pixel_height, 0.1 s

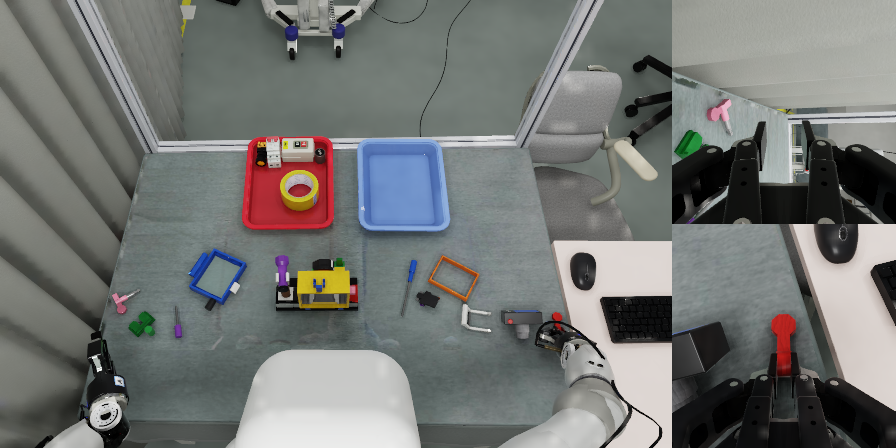R 564 1272 411, 15 80 58, 97 0 -25, 14. L -521 1126 342, -42 24 87, 1 -96 27, 31. Camera 1292, 0 87 49, 100 0 0

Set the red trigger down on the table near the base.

R559332022500500500486 L105340167498505498493
